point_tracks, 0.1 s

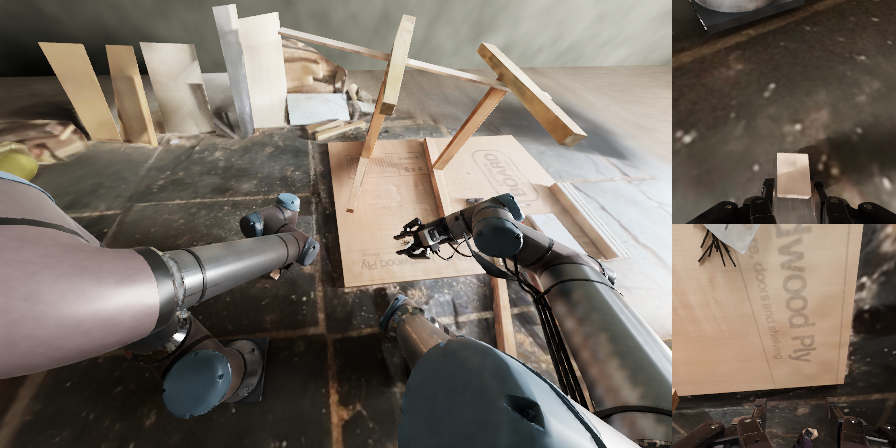R 217 74 654, -66 36 65, -4 85 -52, 51. L -234 179 758, -26 82 51, -88 -41 22, 33. Camera 771, 3 -51 -86
0: (432.9, 233.9, 0.576)
1: (397.1, 236.2, 0.673)
2: (399.8, 254.9, 0.636)
10: (281.4, 245.7, 0.697)
11: (272.7, 265.5, 0.764)
12: (283.5, 271.6, 0.752)

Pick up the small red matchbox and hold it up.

10: (281.3, 245.8, 0.697)
11: (276.0, 267.4, 0.760)
12: (280.1, 269.7, 0.756)
